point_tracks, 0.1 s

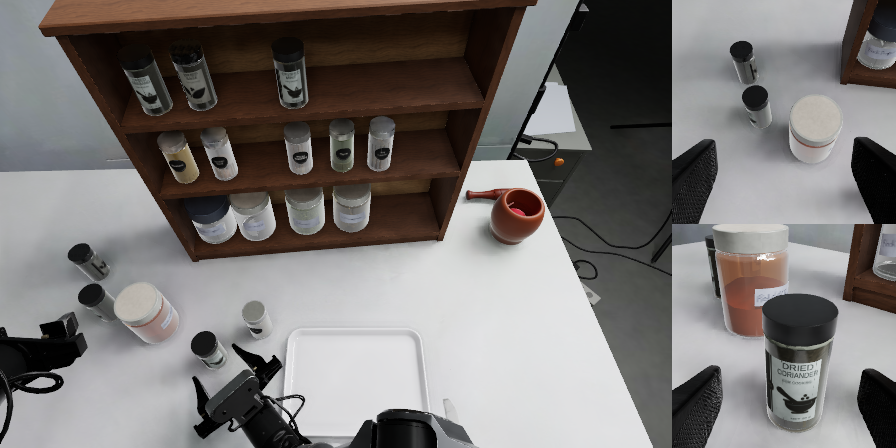R -206 251 707, -68 -46 57, 72 -57 40, 74. L -375 132 498, -20 -23 95, 97 -19 15, 74. Camera 778, -2 -58 -81
0: (257.4, 417.0, 0.638)
1: (195.7, 386.4, 0.688)
2: (240.6, 348.4, 0.725)
10: (-30.9, 391.2, 0.384)
11: (74.5, 322.0, 0.506)
12: (-7.4, 339.7, 0.491)

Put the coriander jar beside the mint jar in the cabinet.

0: (251.5, 405.8, 0.656)
1: (191.7, 376.8, 0.706)
2: (235.2, 340.1, 0.743)
10: (-25.8, 361.2, 0.416)
11: (81.1, 316.1, 0.539)
12: (5.0, 323.6, 0.529)
